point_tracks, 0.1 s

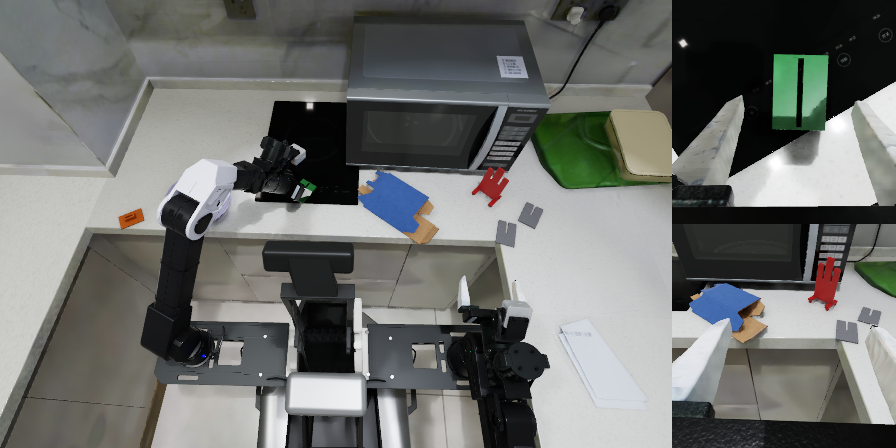R 318 124 732, 9 -86 51, 100 8 -5, 101. L -114 -109 1015, 35 -1 93, 80 51 -30, 80. Camera 888, -2 -49 -87
0: (499.1, 344.0, 0.671)
1: (461.0, 281.6, 0.735)
2: (520.7, 286.6, 0.729)
10: (274.4, 181.4, 0.903)
11: (309.9, 194.3, 1.000)
12: (282.8, 177.3, 1.030)

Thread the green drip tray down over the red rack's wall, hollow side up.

10: (276.4, 185.5, 0.918)
11: (310.8, 198.0, 1.016)
12: (284.1, 181.5, 1.046)
